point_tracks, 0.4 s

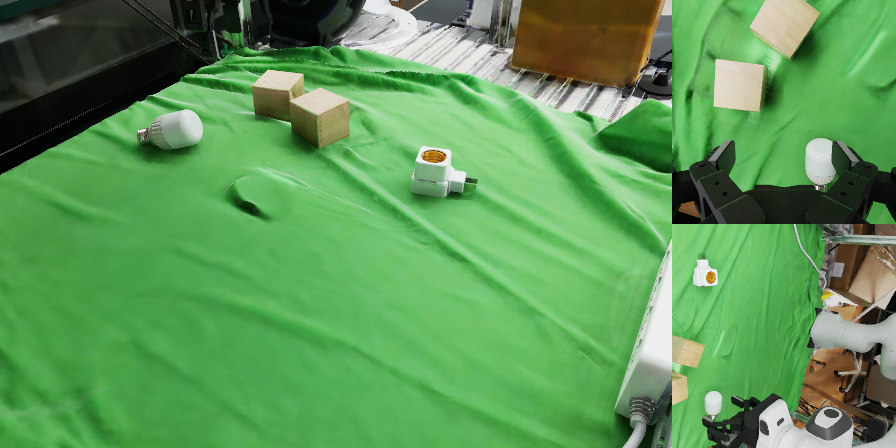R -151 -246 760, 6 78 63, -20 63 -75, 85. Camera 418, -3 -78 -62
0: (204.5, -56.9, 0.685)
1: (236.2, 26.2, 0.800)
2: (208.4, 56.3, 0.721)

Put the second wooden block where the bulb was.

0: (250.4, -51.3, 0.723)
1: (274.5, 28.6, 0.836)
2: (245.9, 55.6, 0.758)
